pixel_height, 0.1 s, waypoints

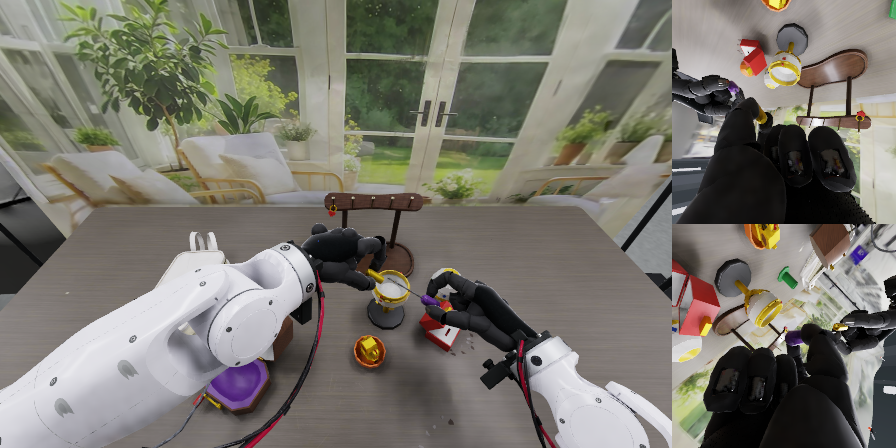R 159 434 274, -97 15 20, -20 -1 -98, 14, tips -12 -138 204, -2 -152 194, -10 -118 108, 4 -115 107, 15 -113 96. L 66 385 288, 73 67 -12, 26 -10 96, 11, tips -6 147 194, 0 152 179, -8 128 111, 4 125 96, 20 119 86. Camera 616, 0 68 73, 100 0 0

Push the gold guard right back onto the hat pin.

R430299182500500501486t500499500i500499501 L380270242499501496489t500500500
